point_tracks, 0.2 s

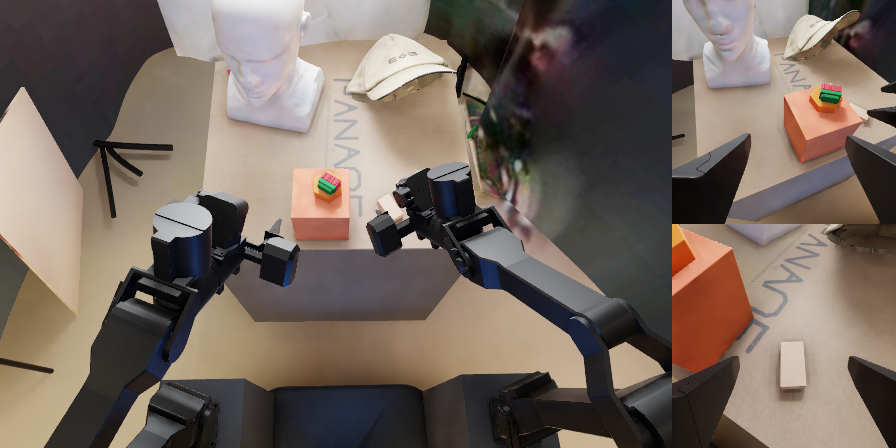R 114 -36 798, -37 -31 88, 86 -46 20, 81. L -118 -9 651, 31 -50 81, 93 33 -16, 69. Camera 785, -1 -41 -91
0: (438.9, 224.9, 0.693)
1: (376.2, 216.9, 0.788)
2: (423.7, 191.2, 0.808)
10: (209.2, 265.1, 0.554)
11: (282.1, 227.8, 0.644)
12: (226.8, 207.6, 0.658)

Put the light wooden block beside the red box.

0: (457.2, 232.4, 0.642)
1: (387.9, 222.9, 0.737)
2: (438.0, 195.3, 0.757)
10: (209.2, 265.2, 0.554)
11: (282.5, 228.0, 0.644)
12: (226.4, 207.6, 0.658)
